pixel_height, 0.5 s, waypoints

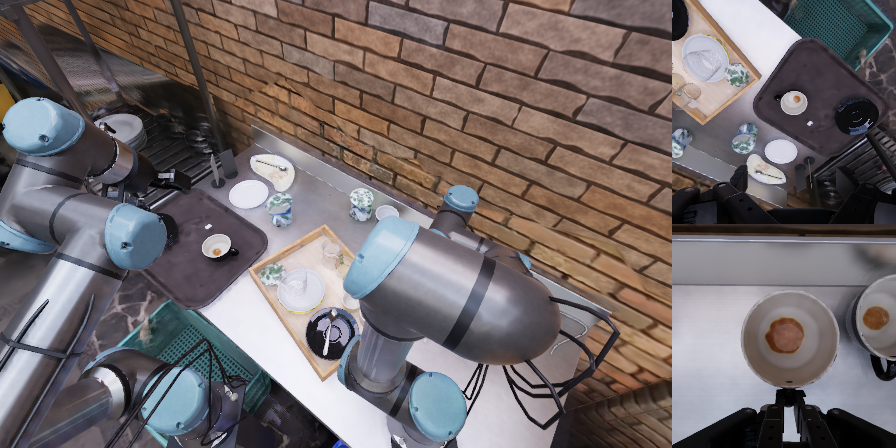R 302 888 536, 0 100 0, 79 0 -61, 13. L -364 526 506, 3 87 49, -100 2 3, 88. Camera 958, 0 79 62, 100 -1 0

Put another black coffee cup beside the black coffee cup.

R434265052500501500490 L167190432500500500501
